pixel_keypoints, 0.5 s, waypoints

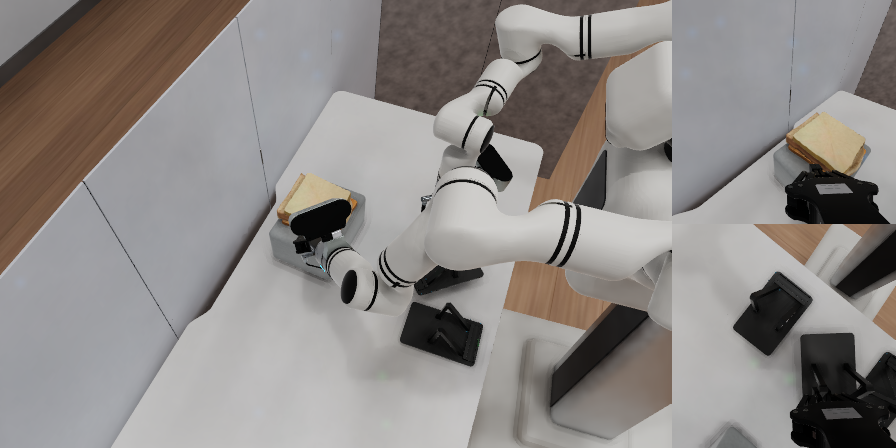R 213 34 1108, 0 58 81, 32 77 -55, 10. L -52 16 1034, -31 -22 93, 92 -33 22, 2. Camera 1021, 0 -58 -81

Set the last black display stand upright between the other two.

R598470499586520494595525504 L491536500477509500469514501
